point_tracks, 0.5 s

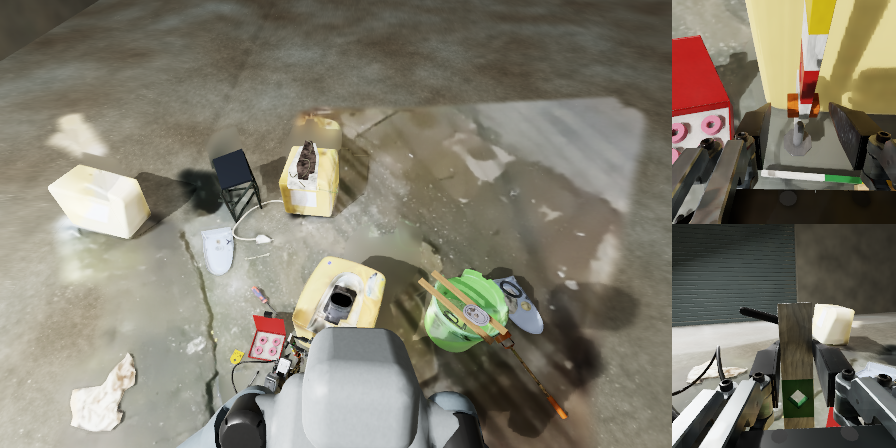R -153 424 1081, -92 -38 6, 34 -74 58, 26. L -168 542 1218, 27 -20 94, 94 27 -21, 46. Camera 1475, -1 -62 -79
0: (324.3, 354.4, 1.074)
1: (291.0, 347.2, 1.068)
2: (296.4, 334.9, 1.095)
10: (281.9, 377.1, 1.105)
11: (302.2, 359.9, 1.211)
12: (287.6, 354.1, 1.225)

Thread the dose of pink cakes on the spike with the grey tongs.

0: (324.3, 354.3, 1.074)
1: (292.6, 343.7, 1.075)
2: (294.9, 338.3, 1.087)
10: (253.0, 398.1, 1.046)
11: (281.7, 382.9, 1.145)
12: (260.8, 371.2, 1.171)
